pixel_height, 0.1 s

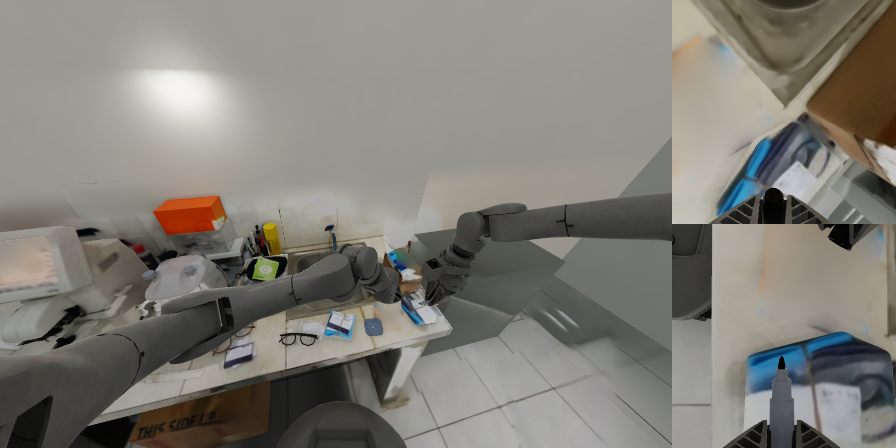R 340 600 416, -9 100 2, -22 -4 97, 12. L 217 575 419, 52 80 29, 37 -52 76, 11. Base. Camera 712, 0 54 84, 100 0 0

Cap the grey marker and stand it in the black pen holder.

R422300113501507518488 L394296145520513507489 B500500500
